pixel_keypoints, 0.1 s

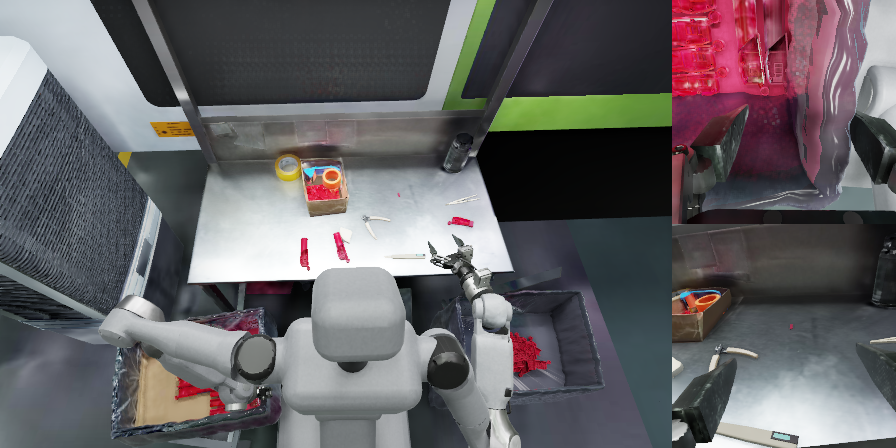R 354 51 1233, -29 -66 70, 95 -26 15, 88. L -278 619 1310, 3 48 88, 99 -12 3, 69. Camera 1262, 0 -50 -86

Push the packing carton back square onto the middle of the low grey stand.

L412759496430761496408764495
